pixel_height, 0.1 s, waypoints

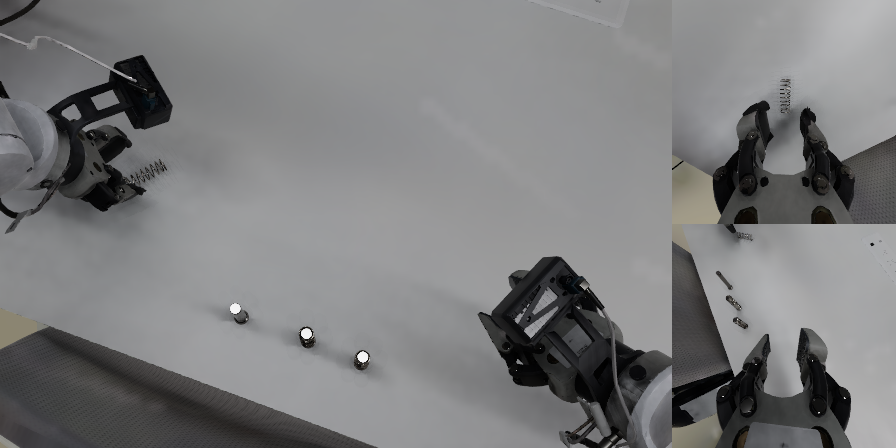R 155 776 134, -58 58 57, 70 0 71, 38. L -239 884 300, 29 94 18, 52 0 -85, 40. Camera 926, 0 96 26, 100 0 0

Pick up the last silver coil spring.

R507305151501500501501 L122174040500500500501
